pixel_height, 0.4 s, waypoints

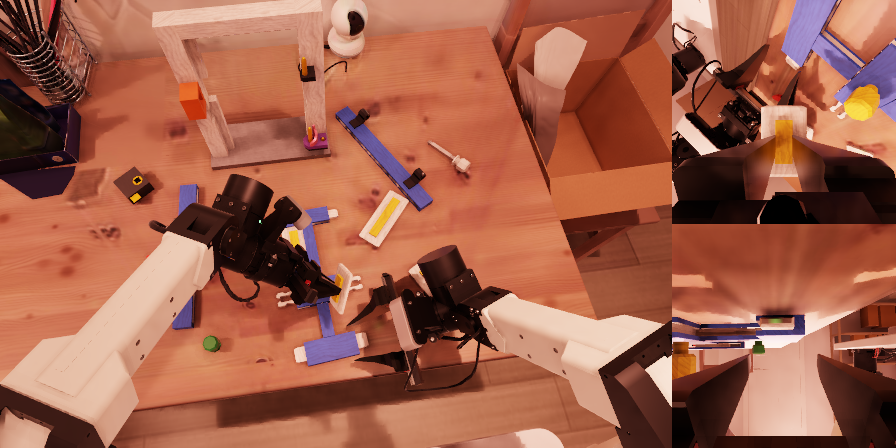R 40 712 108, -84 51 -20, 22 -2 -97, 54. L -5 628 173, 76 63 -14, -41 64 65, 15. Camera 752, 0 91 40, 100 0 0

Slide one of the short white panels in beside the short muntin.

R359341040500500500501 L317295121471477531485
